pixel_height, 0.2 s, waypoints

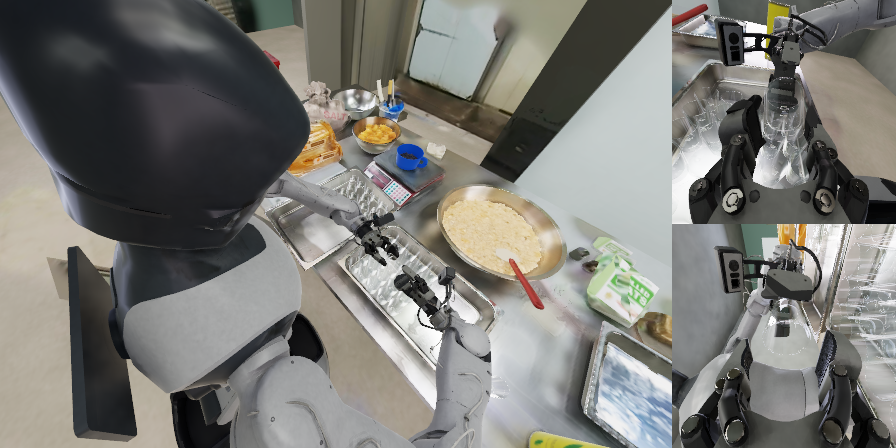R 213 667 291, -56 0 83, 1 100 0, 71. L 181 665 336, 58 0 -82, -80 -19 -56, 43. Camera 843, 0 81 59, 100 0 0

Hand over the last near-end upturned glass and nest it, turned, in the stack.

R396268176500499500501 L390260178500500500487
